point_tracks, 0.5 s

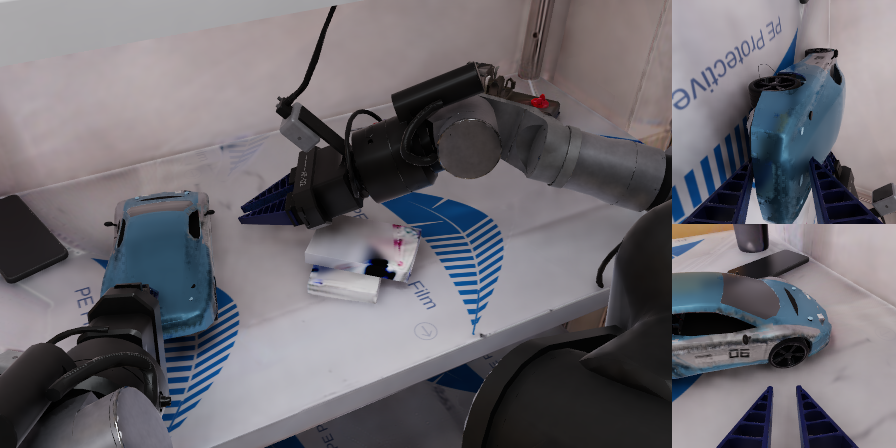R -109 -15 840, -93 27 26, 4 -63 77, 20. L -181 93 677, -10 -21 97, -5 -97 -22, 44. Camera 553, 0 -78 -63
0: (337.5, 184.3, 0.808)
1: (244.8, 222.3, 0.824)
2: (249.4, 202.1, 0.855)
10: (130.3, 369.1, 0.560)
11: (149.7, 287.5, 0.670)
12: (157.0, 348.2, 0.684)

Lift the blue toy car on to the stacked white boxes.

0: (330.0, 188.7, 0.806)
1: (237.2, 226.1, 0.823)
2: (242.3, 205.9, 0.854)
10: (108.8, 377.7, 0.562)
11: (137.3, 315.4, 0.677)
12: (139.6, 337.1, 0.682)
